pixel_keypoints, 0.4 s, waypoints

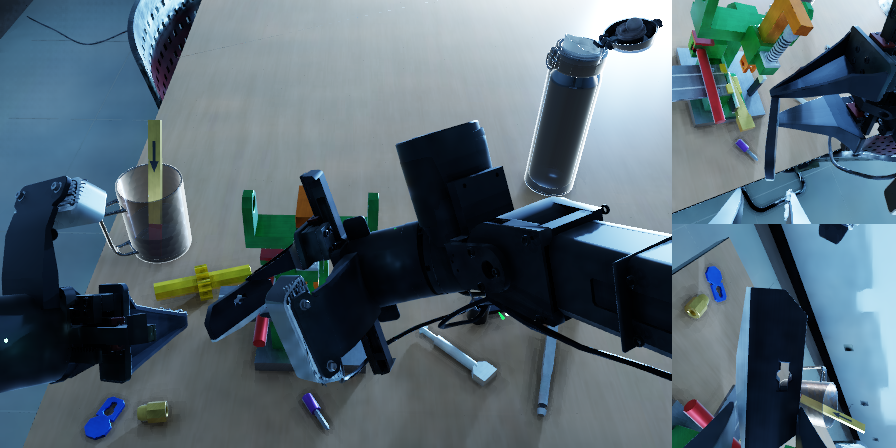R -56 55 582, -88 22 43, -34 -91 -23, 28. L -127 71 509, 62 -2 78, 78 -9 -62, 21. Camera 600, 0 -76 -65

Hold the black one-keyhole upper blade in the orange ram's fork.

R560546495431602486422570496 L162685500343646503312646498
